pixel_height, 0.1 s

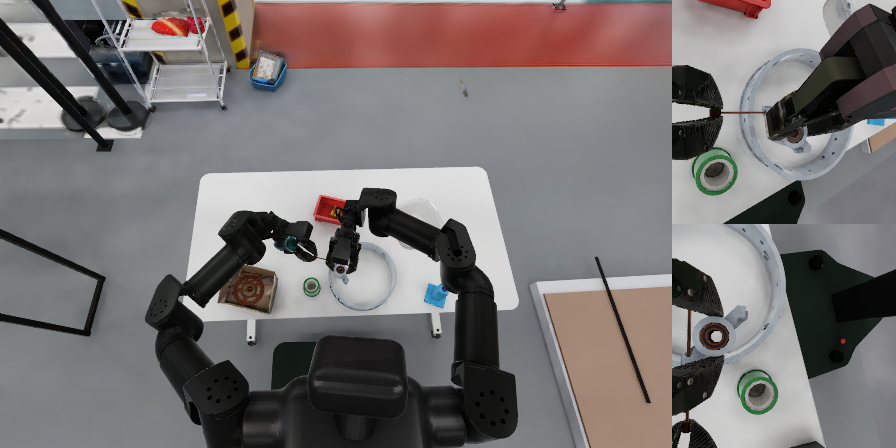R 33 1119 326, -10 91 -39, -97 0 23, 42. L -58 1120 378, 55 82 -14, -25 0 -97, 8. Camera 1227, 1 91 41, 100 -2 0

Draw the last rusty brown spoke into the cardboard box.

R340270107500500500458 L304253107499500500492
